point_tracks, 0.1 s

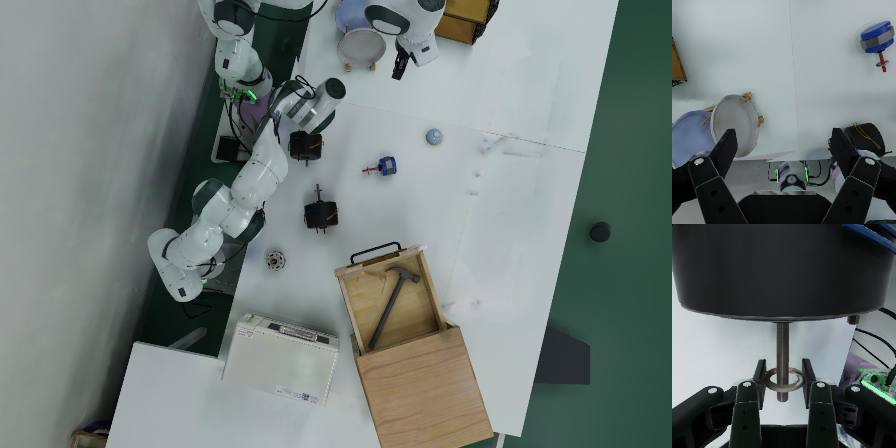R -116 -398 1520, -33 3 94, -94 -3 -33, 32. L 195 -494 1215, -4 2 100, -30 95 -4, 87. Camera 1554, 0 -5 -100
0: (314.6, 110.4, 1.407)
1: (312.2, 120.7, 1.528)
2: (299.1, 119.1, 1.511)
10: (408.5, 43.7, 1.096)
11: (394.5, 78.8, 1.214)
12: (404.9, 46.0, 1.217)

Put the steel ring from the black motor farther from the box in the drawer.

0: (314.9, 99.8, 1.401)
1: (308.4, 110.7, 1.517)
2: (303.2, 110.0, 1.510)
10: (408.5, 43.7, 1.096)
11: (394.4, 78.9, 1.214)
12: (405.0, 45.9, 1.217)
